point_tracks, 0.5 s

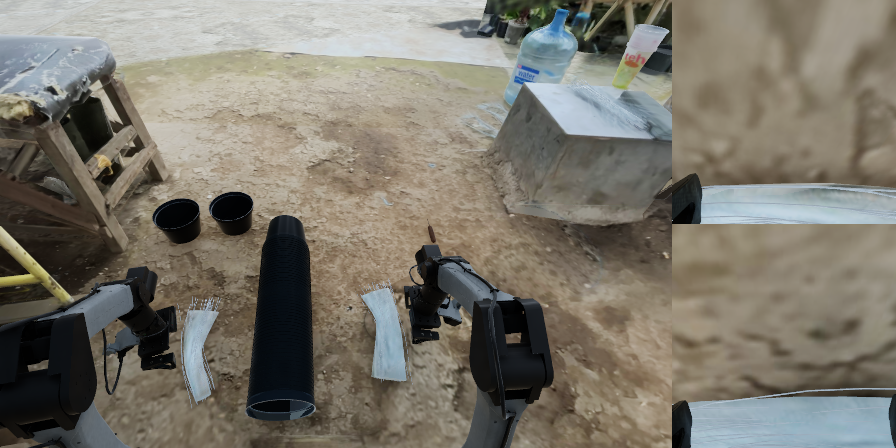R 205 262 891, -16 68 72, 1 73 -69, 98. L -413 309 840, 9 69 72, -29 -67 68, 97. Camera 861, 3 -70 -71
0: (429.4, 299.1, 0.805)
1: (409.7, 302.8, 0.932)
2: (417.1, 344.0, 0.851)
10: (147.3, 324.4, 0.754)
11: (172.1, 326.6, 0.880)
12: (170.0, 369.8, 0.800)

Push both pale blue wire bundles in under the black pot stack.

0: (424.5, 306.9, 0.830)
1: (406.3, 310.8, 0.955)
2: (413.5, 351.3, 0.872)
10: (150.8, 328.3, 0.771)
11: (174.8, 329.3, 0.897)
12: (173.0, 372.3, 0.818)
